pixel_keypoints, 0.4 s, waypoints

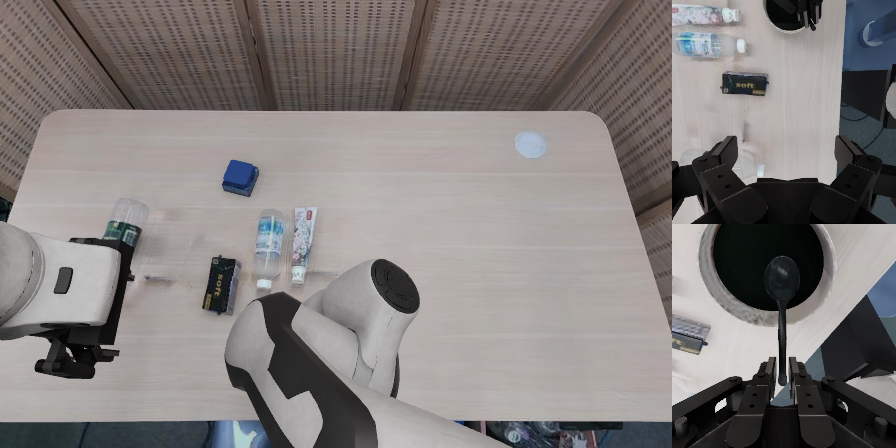R -109 226 647, -53 49 69, 36 87 -33, 12. L -272 112 479, 1 36 93, -1 93 -36, 85. Camera 808, 0 -37 -93

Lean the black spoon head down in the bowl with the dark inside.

R477655587435682554439698560
